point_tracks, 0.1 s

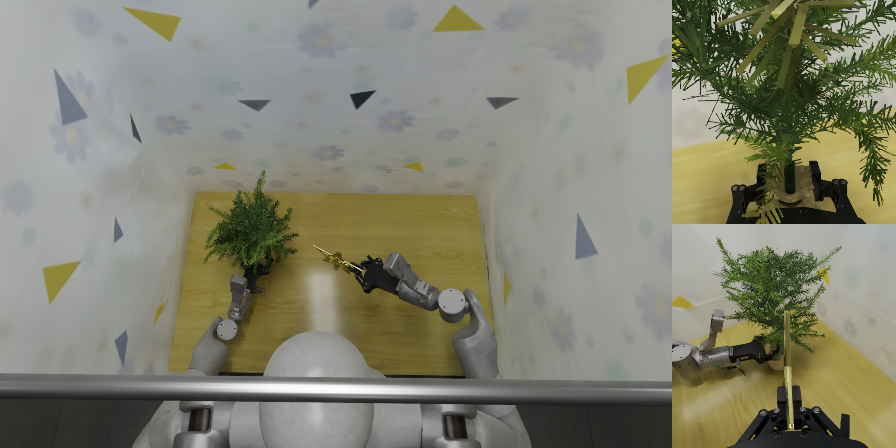R 46 111 1053, -86 -30 42, 45 -82 34, 5. L -235 88 1306, 29 -89 34, 96 27 -10, 40. Camera 1331, 0 -35 -93
0: (397.4, 285.0, 1.003)
1: (351.8, 272.0, 1.049)
2: (356.1, 263.6, 1.058)
10: (247.5, 287.9, 1.265)
11: (270.2, 254.4, 1.303)
12: (252.4, 249.2, 1.309)

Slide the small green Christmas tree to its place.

0: (384.4, 266.9, 0.968)
1: (337.0, 256.4, 1.011)
2: (340.1, 249.2, 1.018)
10: (244.8, 295.1, 1.258)
11: (267.8, 261.3, 1.296)
12: (249.7, 255.9, 1.302)
